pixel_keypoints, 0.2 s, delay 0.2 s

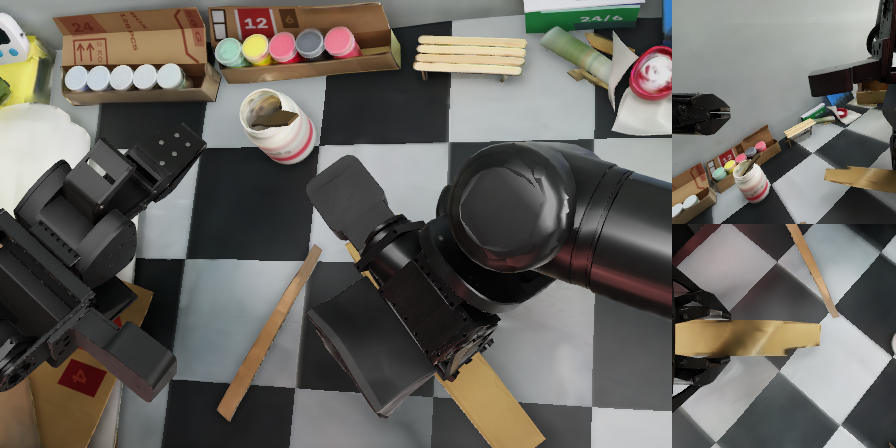R 87 97 785, 14 26 96, 80 -59 4, 40. L -124 -65 720, 64 -63 45, -20 43 88, 0. Camera 852, -29 -26 -92

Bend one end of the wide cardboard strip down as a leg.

R570537483549591487566570488 L246507494360381495363364494
